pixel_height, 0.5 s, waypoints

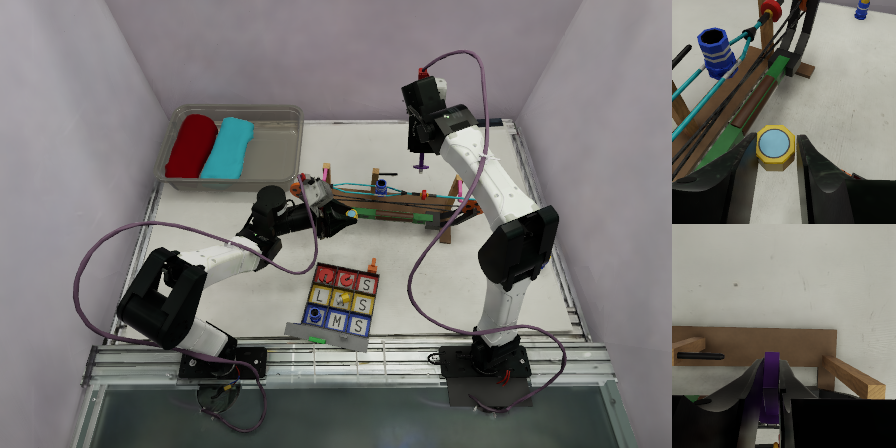R 197 702 632, 15 70 70, 99 -9 -12, 10. L 18 753 468, 95 5 30, 30 -2 -95, 25. Camera 944, -2 86 51, 100 2 0

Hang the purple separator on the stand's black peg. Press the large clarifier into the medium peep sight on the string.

R412161166488501501490 L351213202504503495475
